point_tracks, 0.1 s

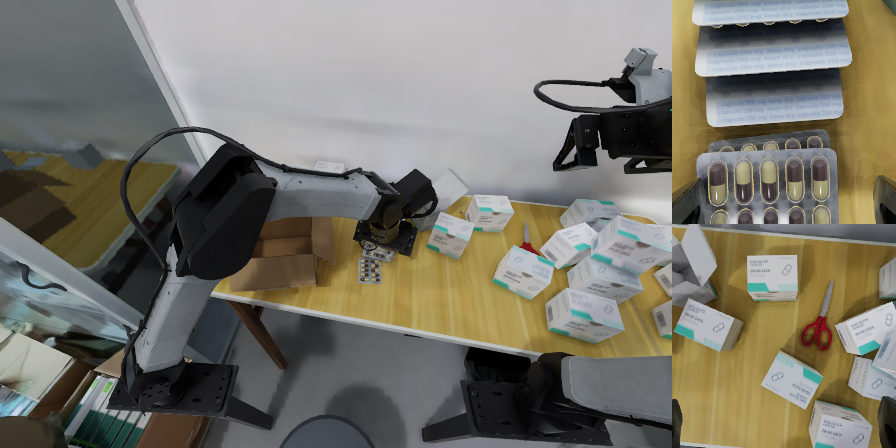R 384 -88 403, 6 23 97, 100 6 -7, 98. L 120 40 664, 18 30 94, 93 27 -26, 83. Camera 570, -3 -64 -76
0: (696.0, 113.7, 0.287)
1: (554.4, 162.4, 0.408)
2: (640.0, 166.0, 0.399)
10: (384.5, 226.3, 0.552)
11: (406.4, 246.8, 0.651)
12: (365.0, 234.5, 0.678)

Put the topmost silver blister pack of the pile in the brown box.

0: (696.1, 113.7, 0.287)
1: (554.4, 162.3, 0.408)
2: (640.0, 166.0, 0.399)
10: (381.6, 227.0, 0.558)
11: (403.3, 247.0, 0.658)
12: (361.9, 235.3, 0.684)
